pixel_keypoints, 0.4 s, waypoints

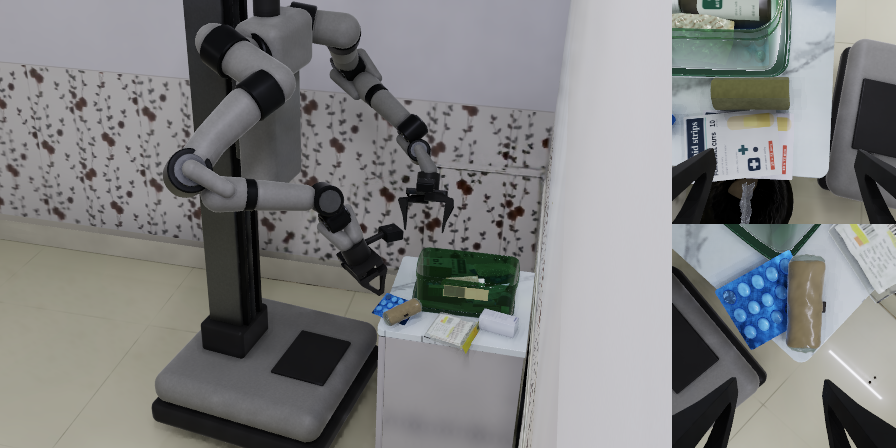R 82 133 1840, 38 71 59, 45 41 -79, 54. L 218 7 2074, -10 99 -11, -98 -9 17, 89. Base. Camera 1091, 0 -88 -47

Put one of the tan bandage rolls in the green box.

R517534500528577501546603498 L592433500566501500609507500 B520500500
